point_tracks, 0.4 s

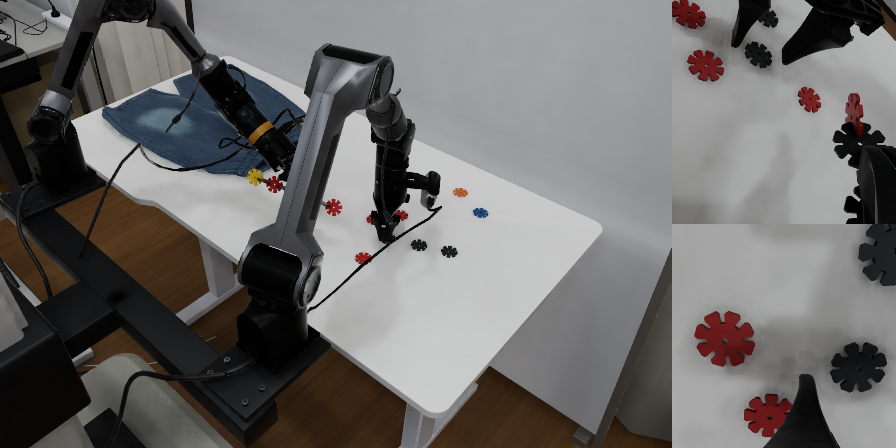R 101 4 1162, 0 75 66, -18 65 -74, 49. L -46 -65 1115, 66 75 -2, -19 15 -97, 2. Camera 794, 0 -76 -66
0: (390.7, 177.6, 1.083)
1: (388.9, 215.1, 1.188)
2: (384.7, 237.9, 1.136)
10: (270.1, 142.7, 1.117)
11: (310.4, 190.4, 1.105)
12: (313.0, 189.4, 1.126)

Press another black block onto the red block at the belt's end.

0: (390.1, 189.6, 1.094)
1: (388.3, 226.3, 1.198)
2: (383.7, 249.2, 1.146)
10: (270.0, 142.8, 1.117)
11: (310.4, 190.5, 1.105)
12: (312.8, 189.5, 1.125)
